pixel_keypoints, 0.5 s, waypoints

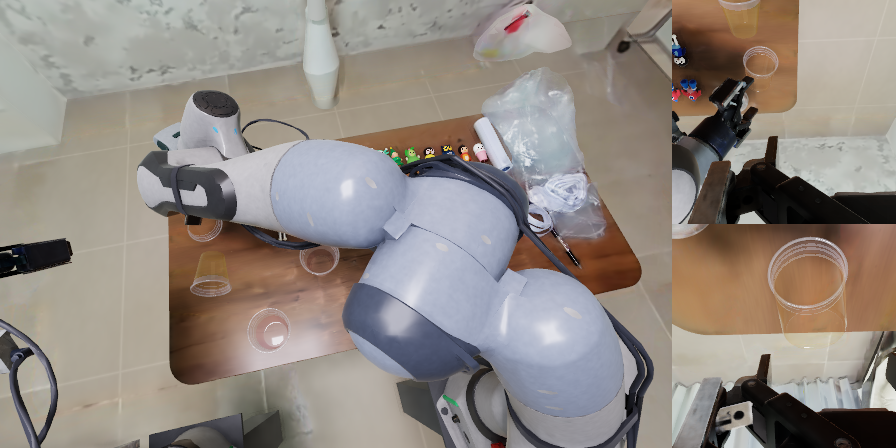R -345 -45 801, -46 43 78, 18 90 -39, 87. L -414 42 467, -11 -8 99, -98 19 -10, 88. Camera 852, 0 -39 -92

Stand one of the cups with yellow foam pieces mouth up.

R358436530351448525353506525
